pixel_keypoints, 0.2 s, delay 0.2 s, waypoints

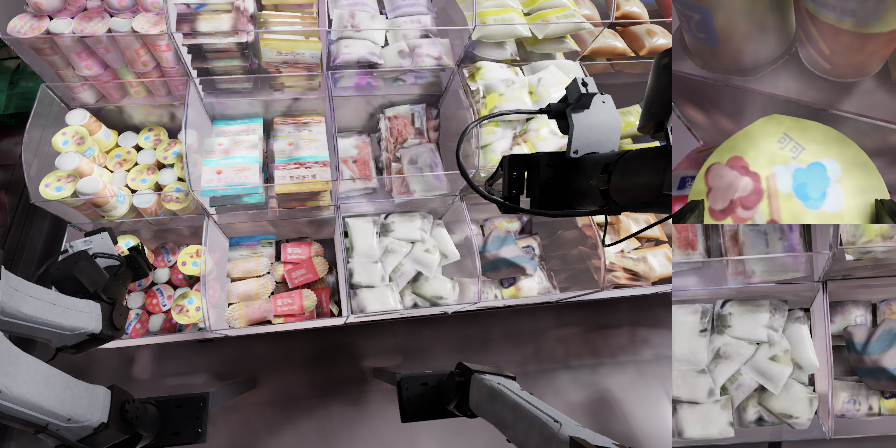R 258 -53 415, -8 -10 99, 100 -4 8, 98. L -484 65 707, -34 -46 82, 92 -35 19, 61. Camera 705, 4 -40 -92

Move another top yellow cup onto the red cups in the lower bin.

R776437500648443500731439500 L281590508309534506278552509
